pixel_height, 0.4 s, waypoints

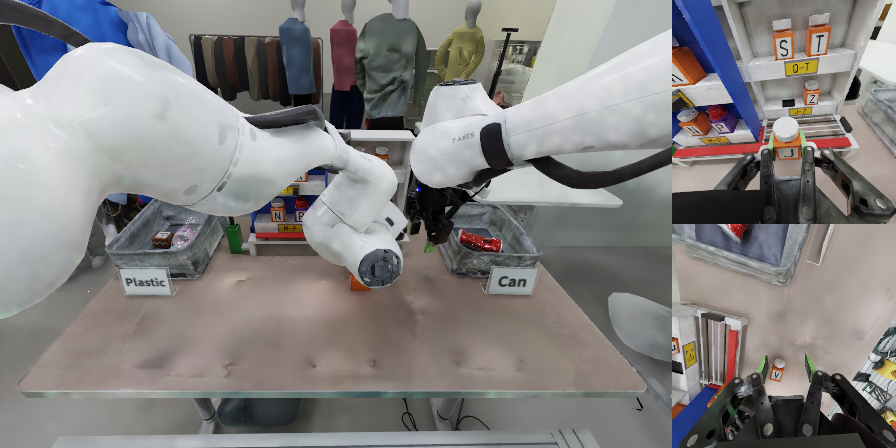R 212 409 554, 3 100 6, 33 5 -94, 63. L 68 417 652, -3 34 94, 100 0 3, 39. Camera 561, 1 55 83, 100 -2 0

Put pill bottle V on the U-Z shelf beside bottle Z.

R371263081486532544499 L310197220500500500461
